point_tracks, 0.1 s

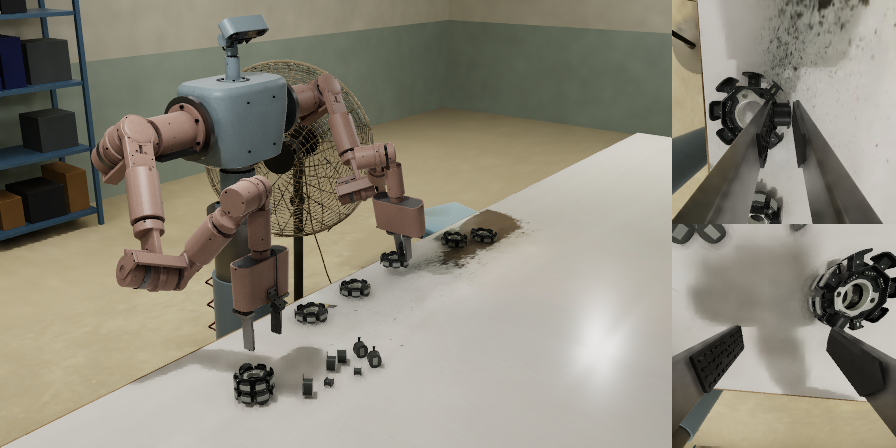R -156 239 1560, 0 95 32, -56 27 -79, 82. L 194 87 2062, 16 84 52, 80 20 -57, 17. Camera 851, 0 -94 -34
0: (261.3, 284.0, 1.522)
1: (278.0, 326.7, 1.600)
2: (247.5, 345.2, 1.520)
10: (399.8, 219.1, 2.000)
11: (410.3, 256.4, 2.052)
12: (399.1, 253.4, 2.073)

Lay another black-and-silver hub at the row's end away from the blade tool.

0: (260.9, 284.5, 1.524)
1: (277.5, 327.1, 1.603)
2: (247.1, 345.5, 1.523)
10: (399.6, 220.8, 2.003)
11: (407.5, 257.2, 2.060)
12: (401.5, 255.6, 2.071)
